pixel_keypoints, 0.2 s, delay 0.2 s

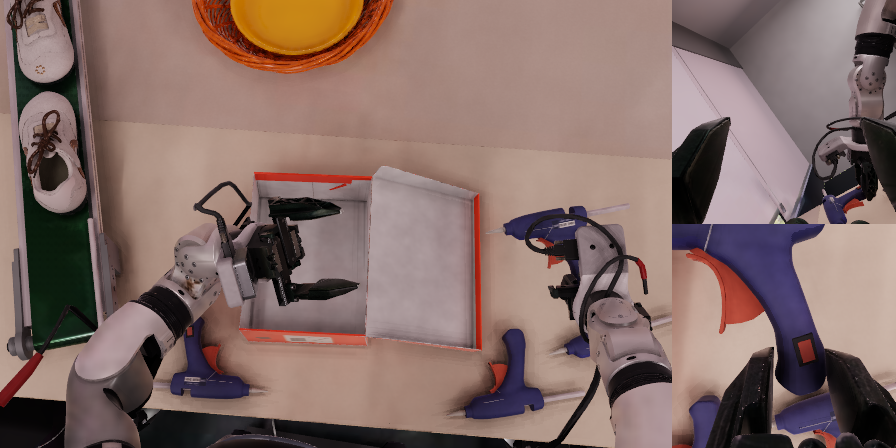R 301 68 923, 11 -26 96, 99 -7 -13, 28. L 5 24 744, 86 -5 -50, 23 93 29, 72. Camera 1002, 0 -32 -95

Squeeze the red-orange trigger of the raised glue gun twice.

R738619541731597535747601535 L406543501515602502492468500
